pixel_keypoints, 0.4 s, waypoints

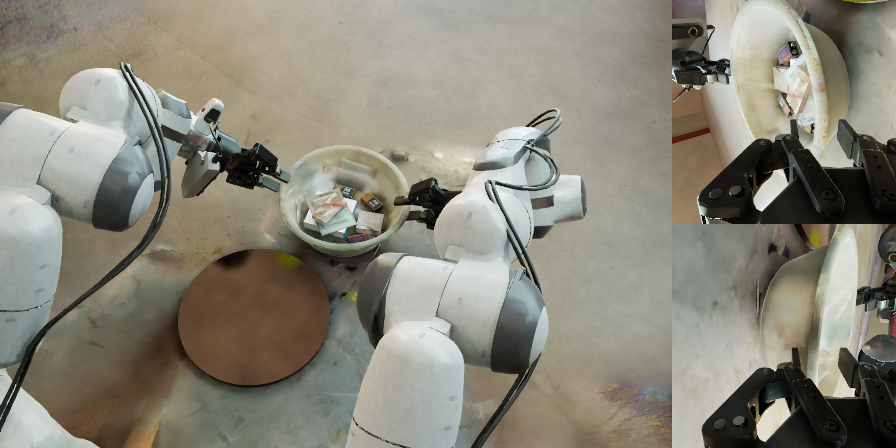R 136 -31 1301, -83 4 56, -45 -64 -62, 42. L -116 -86 1340, 83 41 39, -53 35 77, 43. Camera 1145, 0 -57 -82

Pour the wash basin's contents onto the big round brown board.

R618472508566482501562473521 L398401506446442496451437521
